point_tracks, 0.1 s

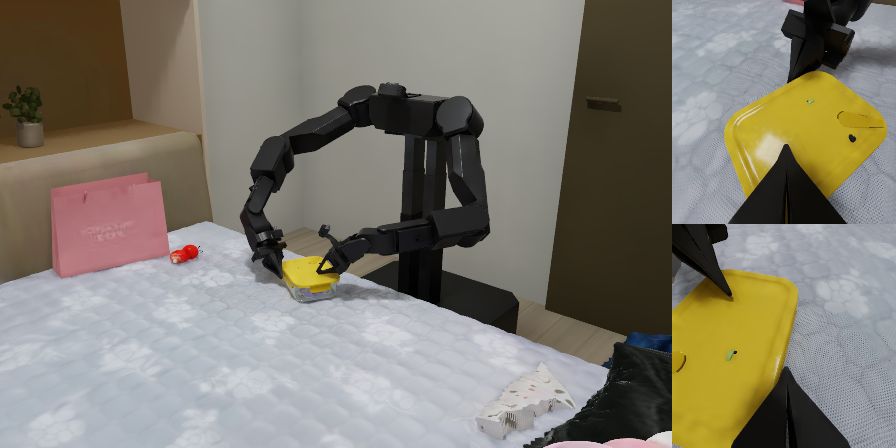R -167 153 1853, 45 81 -38, -81 19 -55, 0. L -46 137 1805, -76 53 38, 24 -32 92, 0. Camera 818, 0 -94 -34
0: (264.3, 242.1, 1.899)
1: (283.3, 274.0, 1.859)
2: (277.6, 275.6, 1.848)
10: (351.8, 249.5, 1.760)
11: (321.2, 269.3, 1.815)
12: (319.5, 272.0, 1.796)

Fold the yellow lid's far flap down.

0: (263.6, 241.5, 1.904)
1: (283.1, 272.8, 1.863)
2: (277.4, 274.4, 1.852)
10: (351.5, 250.2, 1.759)
11: (321.4, 270.2, 1.815)
12: (319.6, 273.0, 1.797)
